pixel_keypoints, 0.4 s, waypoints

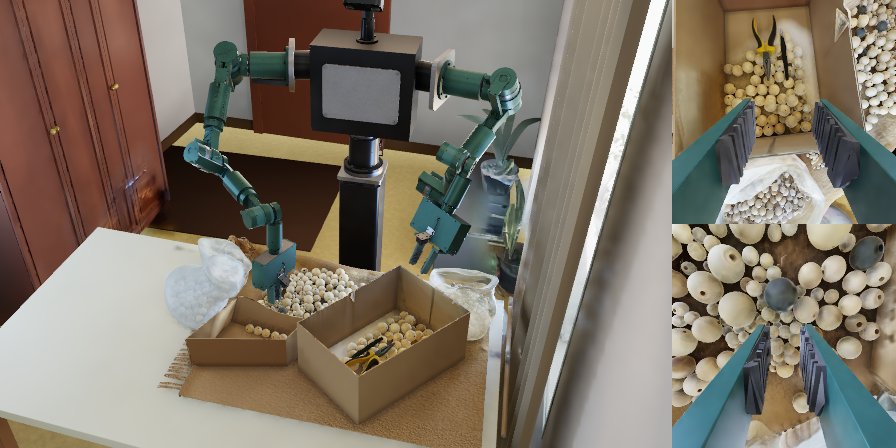R -185 219 1940, -5 85 52, -56 41 -73, 20. L 225 108 1740, -40 87 29, -55 -48 69, 40. Camera 1335, 0 -83 -56

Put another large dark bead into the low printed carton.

R439569507441615503437620510 L603503501577554500589568503
